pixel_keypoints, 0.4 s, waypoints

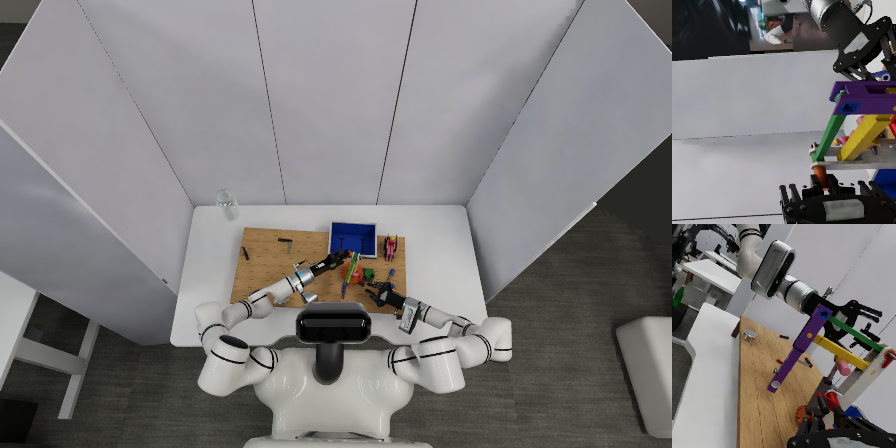R 121 226 1398, -82 -32 47, 29 -95 -13, 19. L 32 104 1358, 86 -45 25, -1 47 88, 13. Camera 1510, 2 -48 -87

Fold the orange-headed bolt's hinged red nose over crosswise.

R561613505528602505533583503 L479570500509547496510544504
